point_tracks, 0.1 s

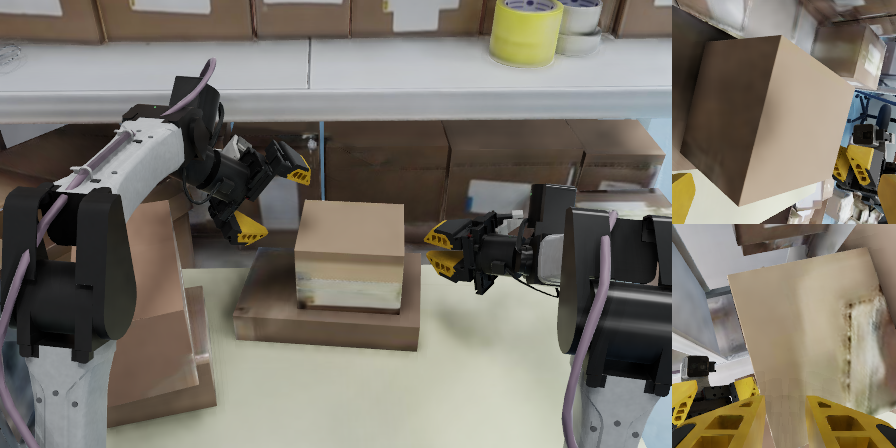R 145 33 922, -78 -9 61, 15 93 33, 19. L -81 -29 904, 67 32 67, 64 -72 -29, 94. Camera 740, 0 -80 -60
0: (512.1, 256.4, 0.848)
1: (433.0, 234.1, 0.915)
2: (435.7, 258.6, 0.928)
10: (214.3, 172.7, 0.823)
11: (304.8, 175.1, 0.887)
12: (256.6, 232.1, 0.920)

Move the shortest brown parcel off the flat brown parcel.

0: (501.7, 259.3, 0.875)
1: (425.6, 232.3, 0.937)
2: (425.6, 256.8, 0.950)
10: (224.4, 181.2, 0.860)
11: (312.4, 177.0, 0.918)
12: (271.6, 236.7, 0.951)
